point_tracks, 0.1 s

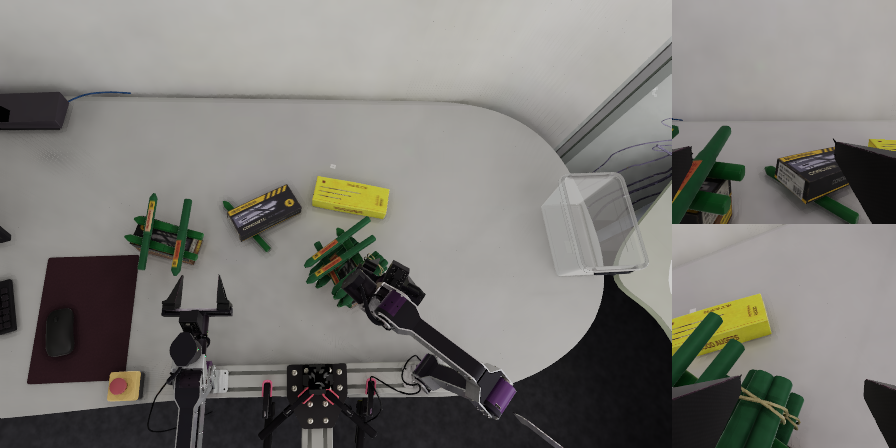R 139 114 1115, 23 -38 90, 88 48 -2, 77. L -337 139 1108, -2 -93 36, 100 0 4, 88. Camera 1301, 5 -33 -94
0: (385.4, 294.2, 1.008)
1: (374.7, 260.1, 1.116)
2: (408.7, 278.7, 1.114)
10: (195.9, 328.9, 1.064)
11: (222.7, 279.7, 1.110)
12: (178.6, 280.0, 1.106)

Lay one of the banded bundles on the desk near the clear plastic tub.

0: (374.1, 288.4, 0.993)
1: (365.3, 260.0, 1.110)
2: (397.8, 281.4, 1.103)
